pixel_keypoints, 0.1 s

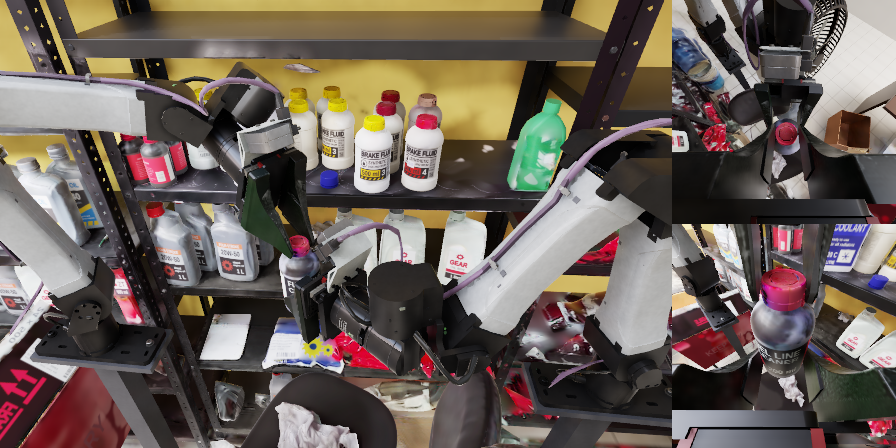R -45 97 583, -68 -39 62, 73 -43 53, 51. L -50 22 531, 66 68 -32, -71 42 -57, 32. Camera 460, -1 -81 -59

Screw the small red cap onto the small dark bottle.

R537653512461606507475587475 L416426504444530497474509482
